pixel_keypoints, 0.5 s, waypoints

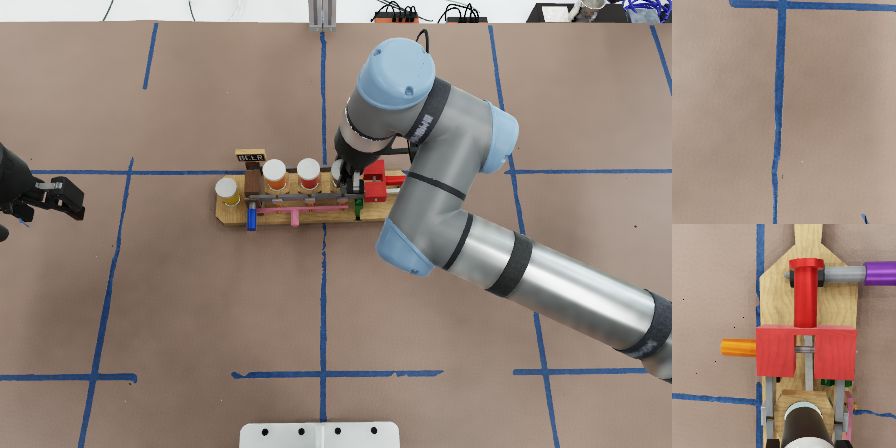R 12 -92 765, -19 24 95, 3 97 -24, 41. L -443 -16 685, -1 35 94, -100 3 -2, 72. Camera 813, 2 -35 -94

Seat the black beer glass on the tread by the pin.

R523367513506412501507428511 L166434500192487500248484500
